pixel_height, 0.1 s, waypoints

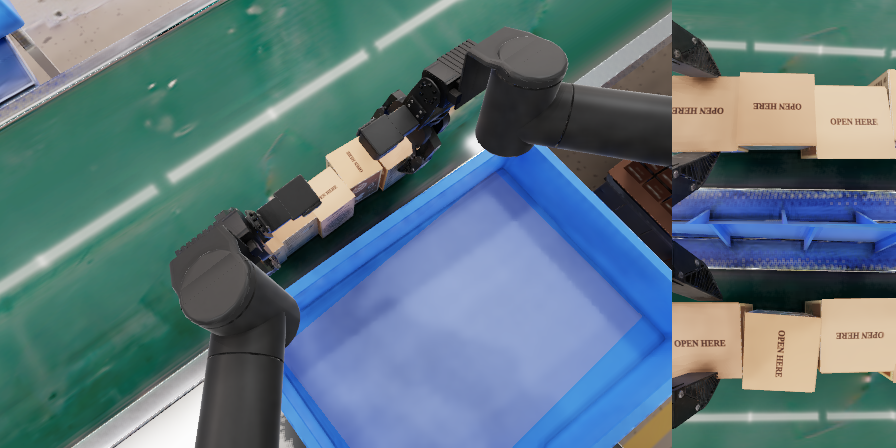R 92 754 378, -21 98 5, -60 -17 78, 70. L -134 753 206, -1 96 29, 60 24 -76, 71. Camera 844, 0 95 30, 100 0 0

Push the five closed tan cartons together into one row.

R389147090500500500516 L256241092501501500515
